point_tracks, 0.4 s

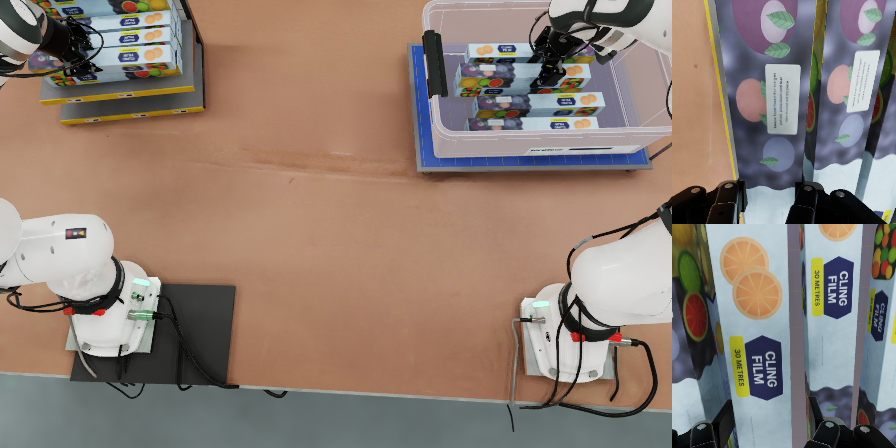R 500 -380 1204, -22 34 91, 0 94 -35, 64. L -577 -392 1137, 25 5 97, -11 -99 8, 37. Camera 1142, 0 -33 -94
0: (563.2, 42.1, 1.095)
1: (529.8, 61.3, 1.219)
2: (534.5, 88.6, 1.190)
10: (55.0, 39.2, 1.021)
11: (95.3, 49.3, 1.139)
12: (96.9, 72.3, 1.134)

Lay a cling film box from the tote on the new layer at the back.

0: (560.3, 44.6, 1.106)
1: (527.8, 62.5, 1.230)
2: (532.1, 89.8, 1.203)
10: (56.7, 39.1, 1.030)
11: (97.1, 56.6, 1.147)
12: (97.6, 64.6, 1.145)
